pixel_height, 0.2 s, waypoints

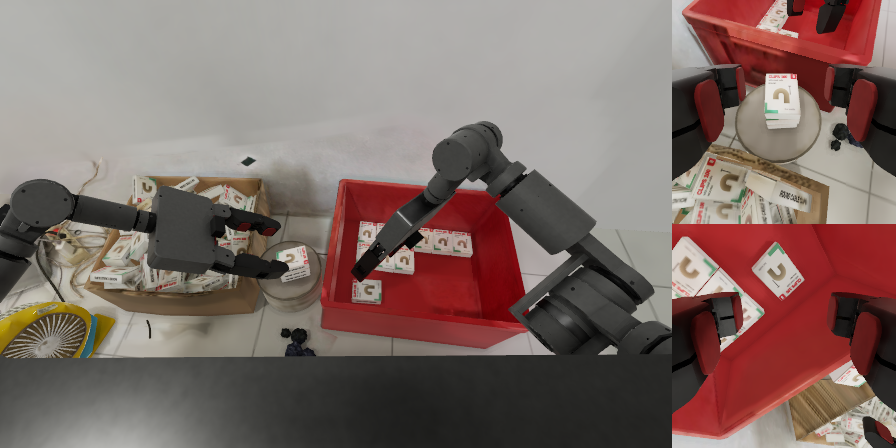R 100 785 413, -31 95 1, -70 -22 -68, 106. L -159 707 410, 72 67 19, 21 4 -98, 106. Base. Camera 968, -1 82 57, 100 1 0

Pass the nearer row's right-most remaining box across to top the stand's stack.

R381263152507482493499 L276248262500500500499 B500500500
